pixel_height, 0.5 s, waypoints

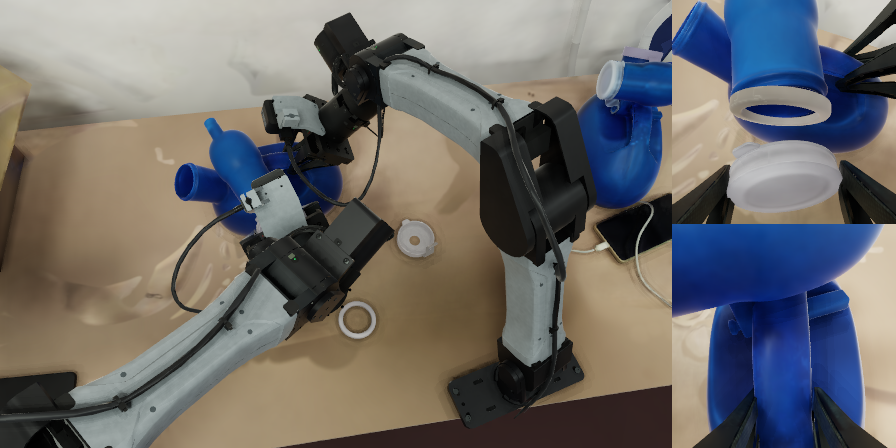R -48 684 424, -65 74 -17, -27 -1 96, 32. L -61 645 293, -32 65 69, 87 -9 49, 62. Camera 803, 2 91 42, 100 -3 0

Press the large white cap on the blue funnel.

R293161115500499498468 L277221176505498498459
